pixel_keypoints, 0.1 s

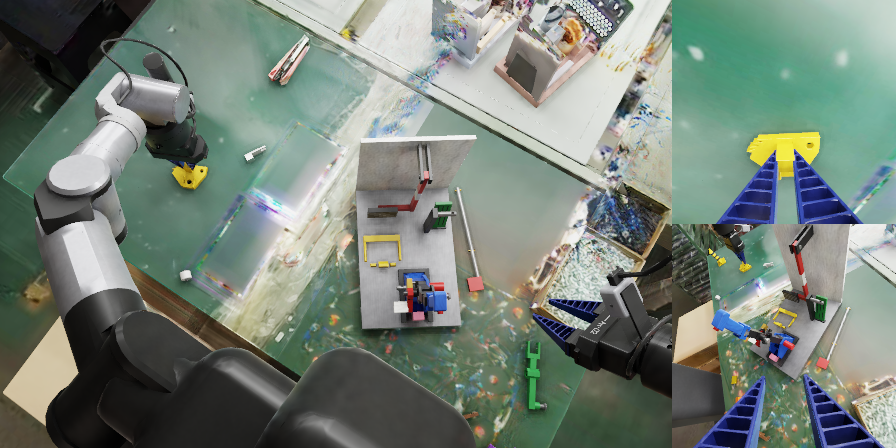R 322 131 821, -61 -29 74, 75 -50 43, 40. L -326 -128 1186, 0 28 96, 99 13 -3, 16. Camera 1130, 0 -28 -96

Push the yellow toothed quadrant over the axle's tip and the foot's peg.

R788681500696646499721611501 L337376491357412492349411491
